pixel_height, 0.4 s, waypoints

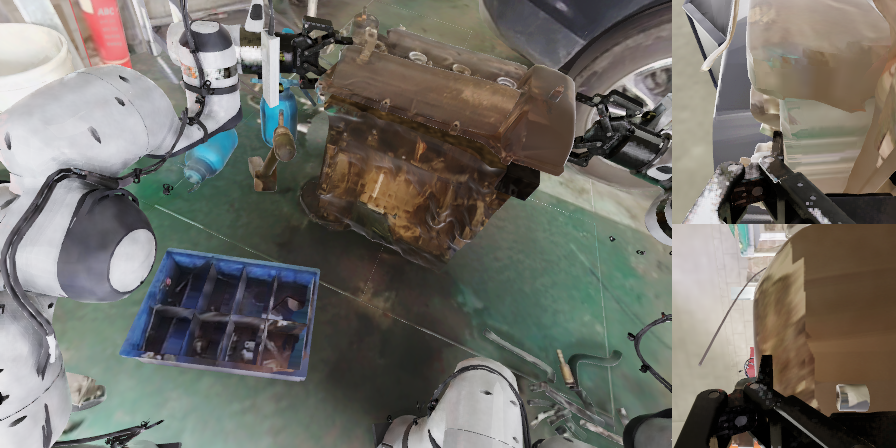R 497 336 561, -84 0 54, 0 100 0, 85. L 71 349 698, 99 2 12, -2 100 -1, 68. Camera 920, 11 80 59, 99 -14 0

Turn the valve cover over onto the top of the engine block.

R551123564501502502467 L348060565502501500476
